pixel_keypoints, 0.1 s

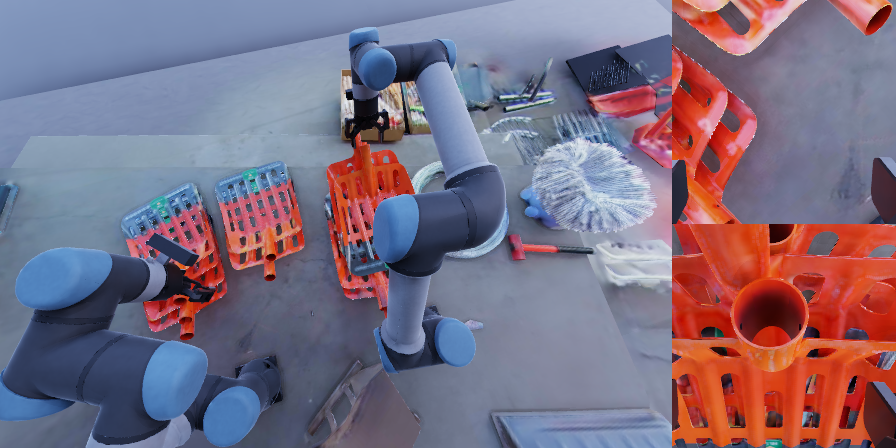R 109 -282 772, 14 65 75, 97 -23 2, 85. L -348 146 552, -1 28 96, 89 44 -12, 85. Camera 897, 0 -30 -95

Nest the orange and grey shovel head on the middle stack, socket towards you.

R530328505517387504546377504 L326585500
